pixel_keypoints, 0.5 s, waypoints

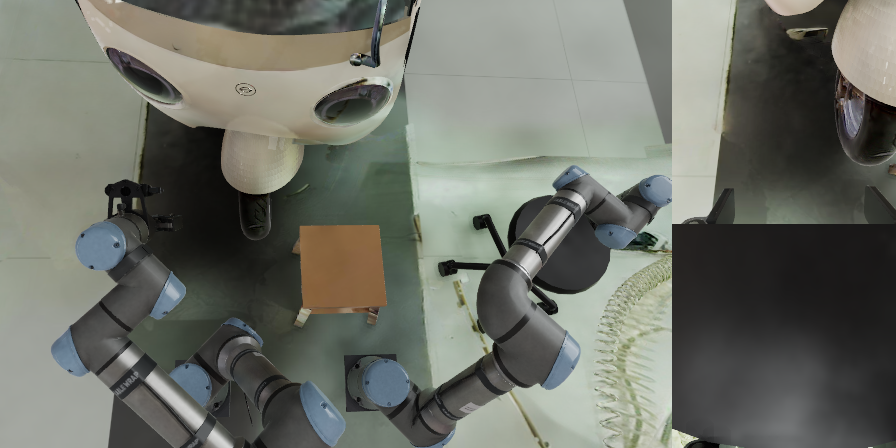R 772 -1 1366, 7 25 97, -43 -86 26, 87. L -420 -13 1055, -11 -17 98, 99 -1 11, 88. Camera 1596, 10 -32 -94

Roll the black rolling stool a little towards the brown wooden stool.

R760496487750536488731488488
